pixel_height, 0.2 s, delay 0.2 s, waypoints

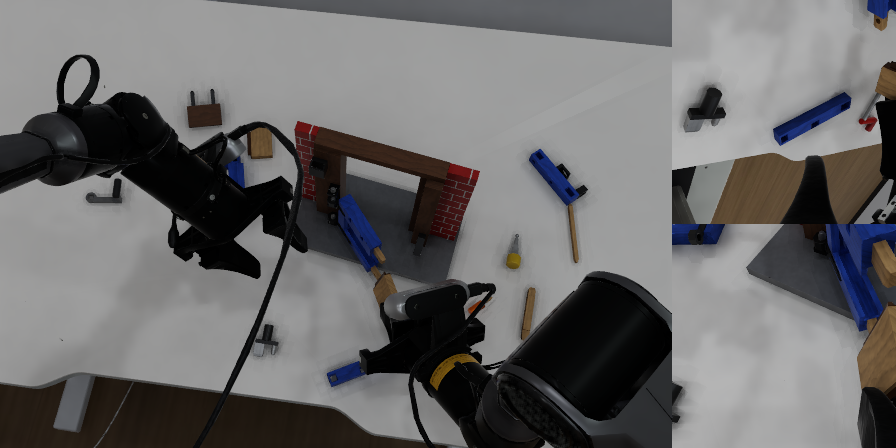R 66 819 240, -40 61 69, 92 24 32, 7. L -67 742 286, 57 79 -22, 81 -52 27, 58. Camera 886, 0 92 40, 100 0 0

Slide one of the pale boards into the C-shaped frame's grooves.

R404304051511478475493 L272249141501500501499
